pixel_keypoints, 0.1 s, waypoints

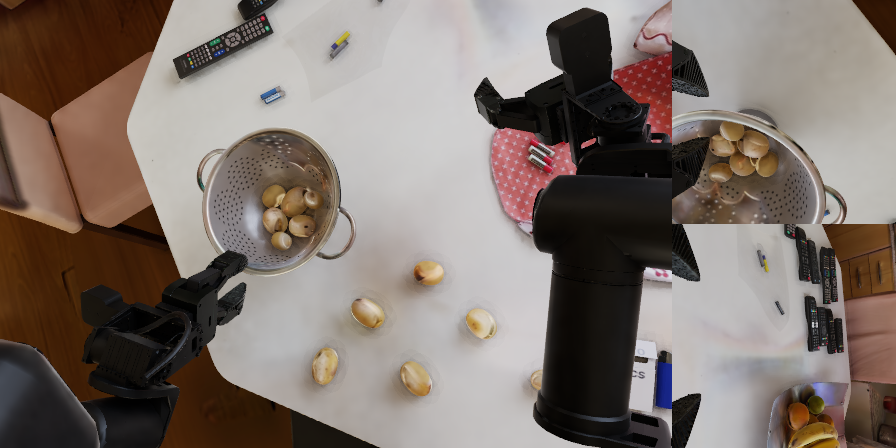R 242 -220 723, -16 -60 78, 91 -40 -12, 95. L -142 79 835, 37 -29 88, 12 -93 -36, 38. Camera 915, -26 -20 -94

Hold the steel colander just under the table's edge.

L369618515415544513412597514
